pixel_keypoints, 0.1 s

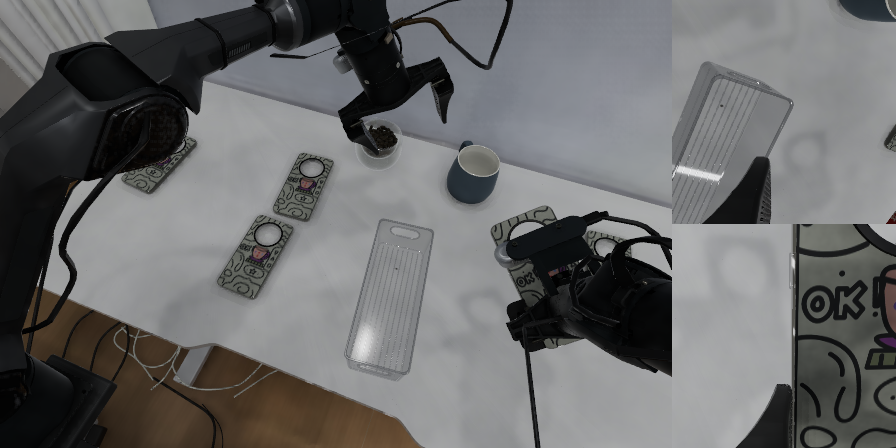R 273 100 518, 29 18 94, 90 -40 -20, 79. L 101 -136 615, 42 47 77, 88 -41 -23, 97. Camera 713, 0 -54 -84

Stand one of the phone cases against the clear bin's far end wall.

R760673419691667442765614443 L582286393659356389572427398
